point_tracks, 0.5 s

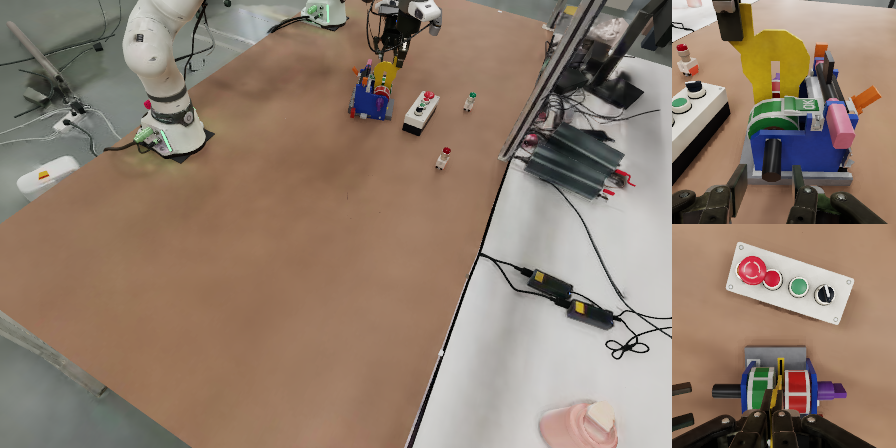R 216 -544 1248, -7 60 80, -17 78 -60, 5. L 192 -603 1387, -20 98 -4, -98 -20 5, 40. Camera 863, 6 -60 -80
0: (407.8, 27.1, 1.152)
1: (400.1, 61.5, 1.255)
2: (399.7, 65.3, 1.240)
10: (393.2, 33.3, 1.392)
11: (379.2, 62.5, 1.389)
12: (395.0, 65.3, 1.386)

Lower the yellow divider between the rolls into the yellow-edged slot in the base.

0: (406.5, 34.7, 1.171)
1: (399.0, 68.3, 1.273)
2: (398.6, 71.4, 1.261)
10: (393.2, 33.3, 1.392)
11: (379.3, 62.5, 1.389)
12: (395.0, 65.3, 1.386)
